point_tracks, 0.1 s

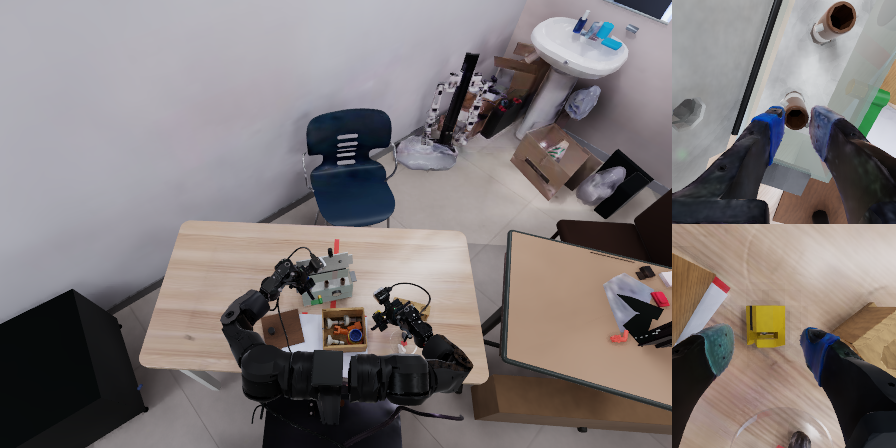R 160 319 1312, -31 17 94, 81 -48 35, 43. L -95 213 1302, 29 35 89, 54 71 -45, 16. Camera 1321, 1 -54 -84
0: (396.4, 315.7, 1.200)
1: (374.0, 318.5, 1.301)
2: (387.6, 308.5, 1.323)
10: (296.2, 276.9, 1.195)
11: (311.8, 288.4, 1.294)
12: (306.7, 280.4, 1.310)

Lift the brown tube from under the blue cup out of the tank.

0: (389.7, 304.9, 1.199)
1: (372.9, 317.3, 1.295)
2: (386.4, 307.3, 1.318)
10: (296.7, 277.3, 1.196)
11: (311.1, 287.4, 1.298)
12: (308.3, 282.9, 1.307)
